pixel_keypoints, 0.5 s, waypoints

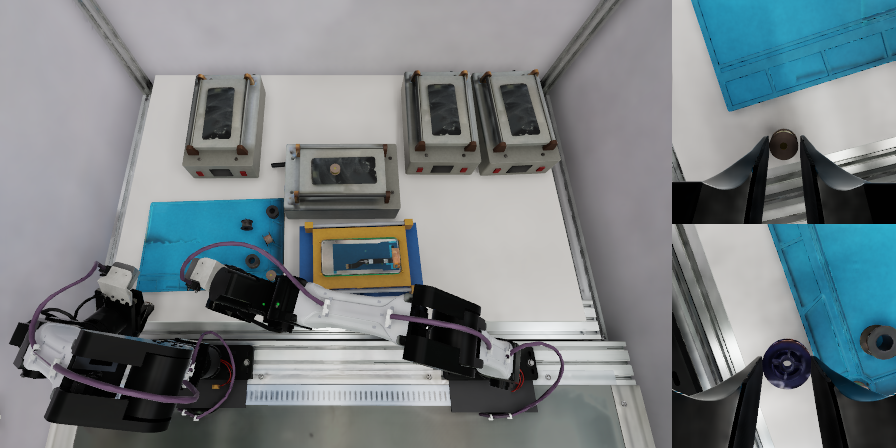R -213 158 781, -66 5 75, 30 -89 33, 38. L -424 179 790, 16 -36 92, 97 25 -7, 22. Camera 844, 0 -34 -94

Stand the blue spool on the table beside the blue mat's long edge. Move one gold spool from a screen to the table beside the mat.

R430623527400621530403607513 L275675518319620512312616511
